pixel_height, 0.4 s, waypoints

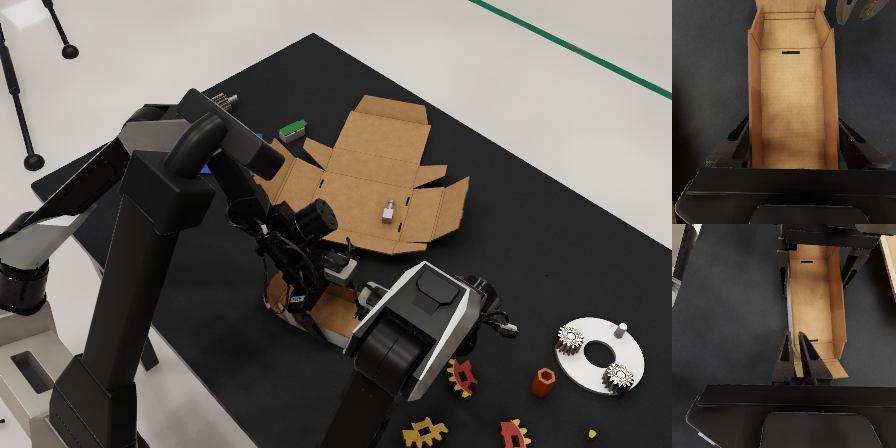R 59 895 525, -54 75 39, 52 -8 85, 11. L 6 948 606, 58 75 -34, -50 -1 -87, 91. Camera 964, 0 76 65, 100 0 0

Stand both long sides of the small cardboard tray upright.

R380332073486504484574 L335314017500502500489
